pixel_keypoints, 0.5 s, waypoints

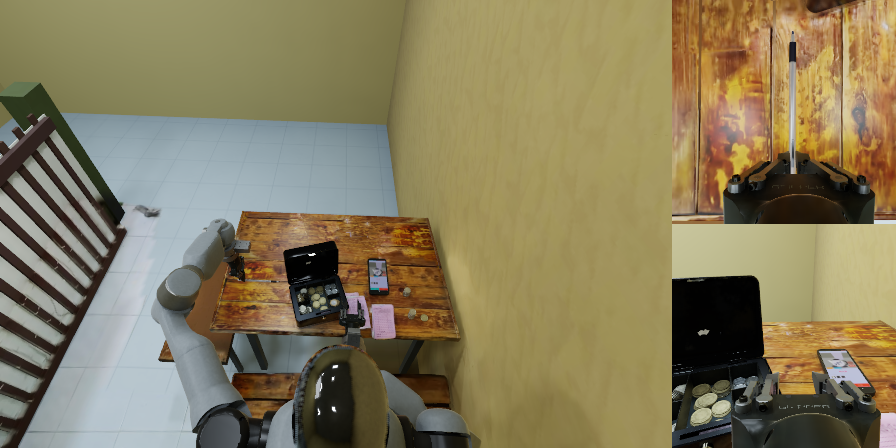R 61 290 1256, 3 -52 86, 100 5 -1, 39. L -383 232 1386, 8 66 75, -3 75 -66, 8. Camera 1252, 3 -66 -75

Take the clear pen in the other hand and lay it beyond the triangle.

R516651499506613500525614499 L402562519410588521411584515
